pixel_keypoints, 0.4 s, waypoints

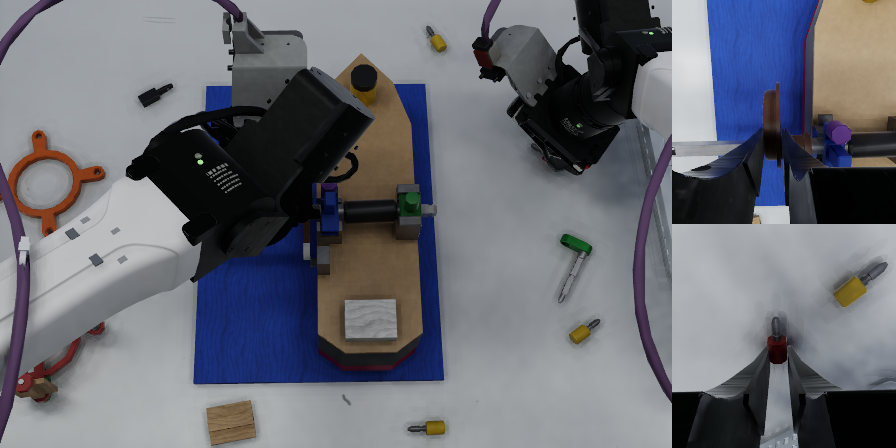R 240 -75 939, -25 14 96, 60 -76 26, 14. L -57 -38 790, -1 -32 95, 100 -1 0, 13. Camera 860, 1 -37 -93

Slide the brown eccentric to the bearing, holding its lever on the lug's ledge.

R780358500714408502723387498 L442517503462446501431447501
